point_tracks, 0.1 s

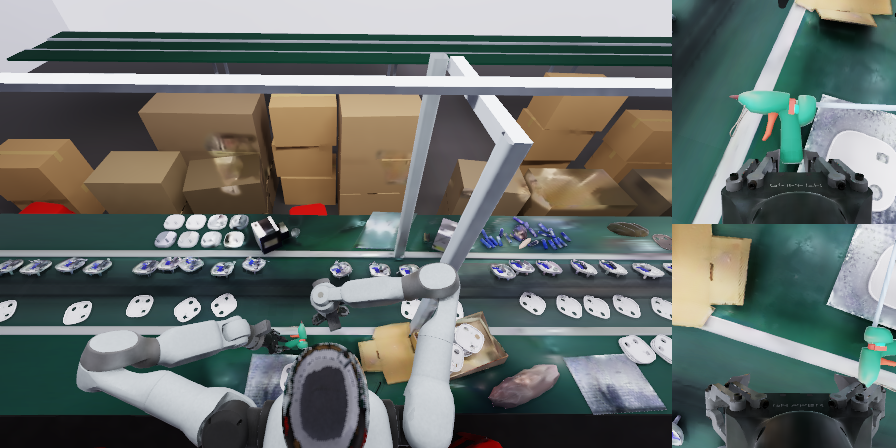R -19 392 1174, 3 53 84, -95 27 -13, 100. L -200 500 1197, 49 45 75, 31 72 -63, 28. Camera 1314, 1 -66 -75
0: (329.8, 312.4, 1.073)
1: (345.4, 316.0, 1.182)
2: (317.2, 325.1, 1.166)
10: (268.6, 340.7, 1.107)
11: (288.9, 350.7, 1.182)
12: (286.6, 339.3, 1.212)

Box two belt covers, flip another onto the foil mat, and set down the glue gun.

0: (329.8, 312.7, 1.071)
1: (345.6, 316.2, 1.180)
2: (317.0, 325.7, 1.164)
10: (259.7, 342.7, 1.102)
11: (279.9, 349.3, 1.186)
12: (279.0, 344.6, 1.199)
